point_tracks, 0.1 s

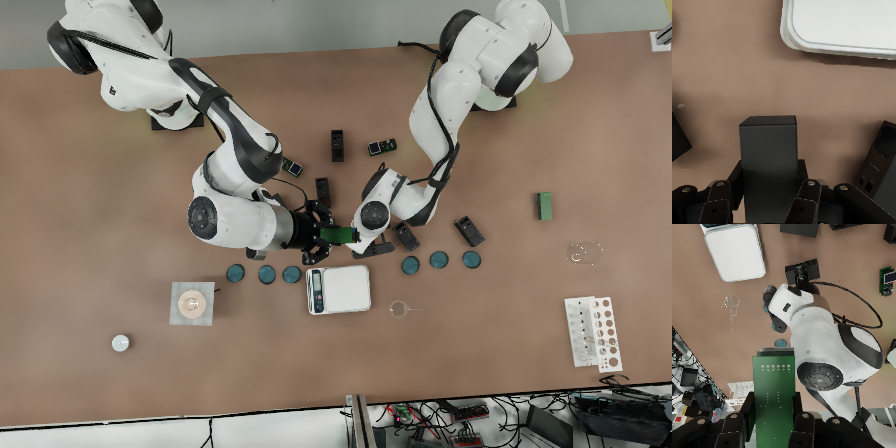R -3 25 1032, 61 10 79, 3 -99 10, 35. L 90 21 1476, -2 11 99, -98 19 -4, 44. Camera 1525, 0 -11 -99
0: (298.1, 230.6, 0.938)
1: (334.3, 247.8, 1.030)
2: (335.0, 223.0, 1.035)
10: (367.7, 226.8, 1.357)
11: (354.6, 232.6, 1.475)
12: (374.5, 228.7, 1.477)

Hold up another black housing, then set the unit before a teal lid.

0: (298.1, 230.6, 0.938)
1: (334.5, 239.9, 1.031)
2: (334.8, 230.9, 1.033)
10: (374.1, 221.1, 1.323)
11: (364.8, 225.3, 1.441)
12: (372.6, 224.2, 1.443)
